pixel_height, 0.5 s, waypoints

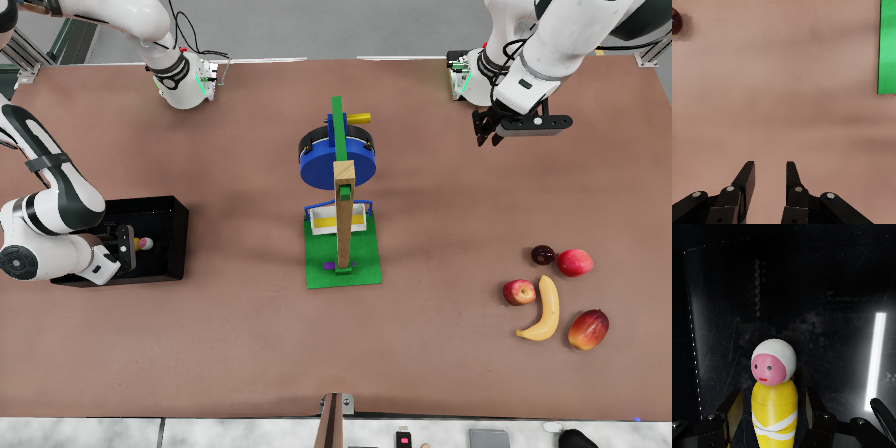R -623 906 259, -3 93 36, 6 36 -93, 58. L 338 623 423, 0 100 1, -100 1 -1, 29. Camera 939, -1 94 33, 100 2 0

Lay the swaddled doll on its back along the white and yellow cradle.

R132245035501500499496 L488139316500500501499
